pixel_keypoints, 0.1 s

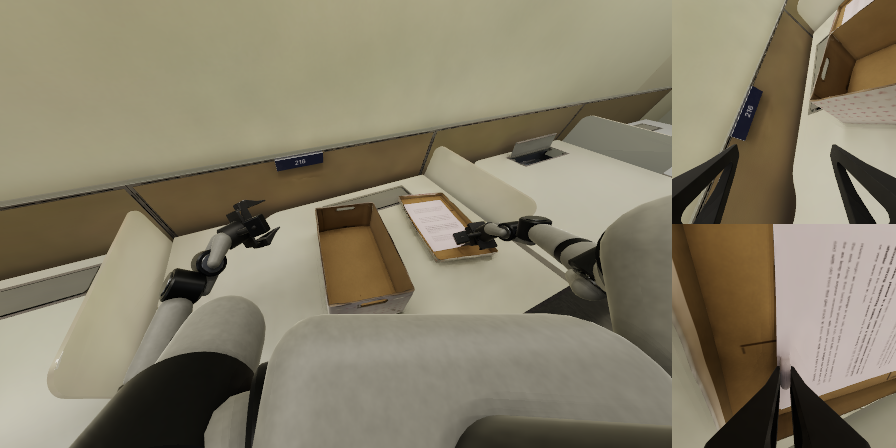R 529 77 763, -5 43 90, -17 -89 42, 9. L -195 -24 545, 53 -45 72, 40 88 26, 84. Base. Camera 642, 0 -69 -72

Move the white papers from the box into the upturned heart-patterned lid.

R650509512629531511627525505 L395519500 B500500500
